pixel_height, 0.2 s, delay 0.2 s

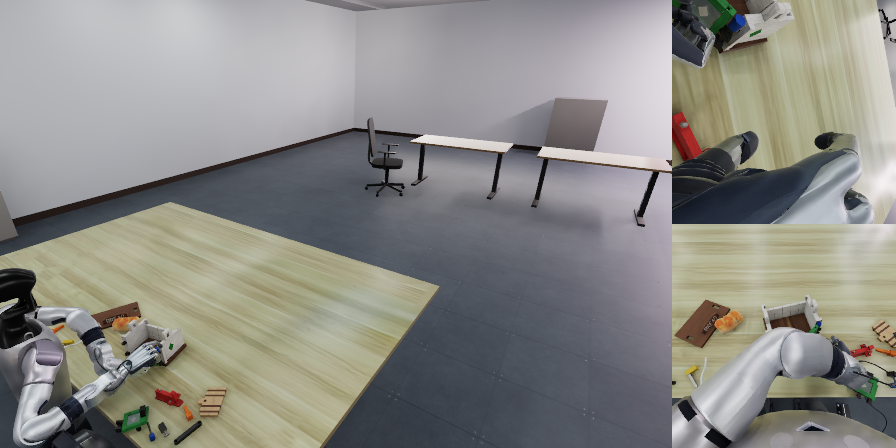R -605 893 935, 16 62 77, 54 -71 46, 41, tips -2 69 136, 0 124 134, -11 81 87, -26 81 86, -39 85 77. L -746 1025 1044, -26 19 95, 59 81 0, 0, tips 6 88 128, 3 103 129, 12 82 88, 27 82 88, 40 85 79. Camera 1109, 0 41 91, 100 0 0

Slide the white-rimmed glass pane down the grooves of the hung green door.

R156354216500500500504t500500500i500500500m500500500 L140359082503498499500t500499501i500501500r500500500l500500500
